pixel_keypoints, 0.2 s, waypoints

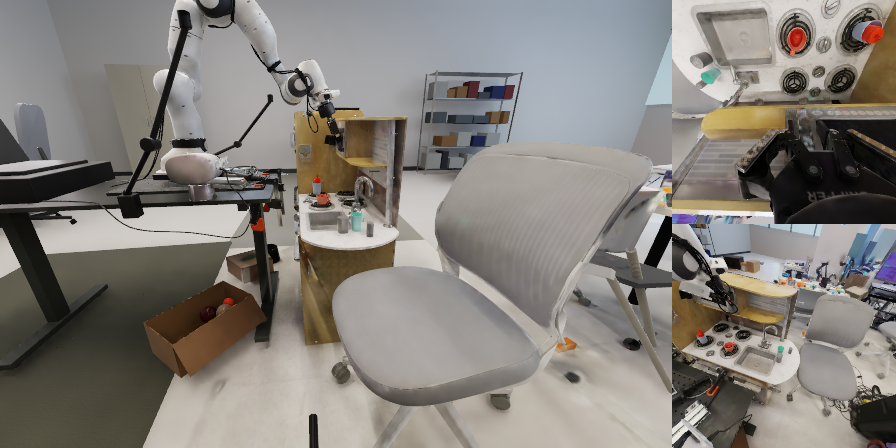R 10 -394 1257, 38 85 36, -10 -35 93, 44. Camera 468, 0 -94 -35

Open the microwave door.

R493338501503375517502375486
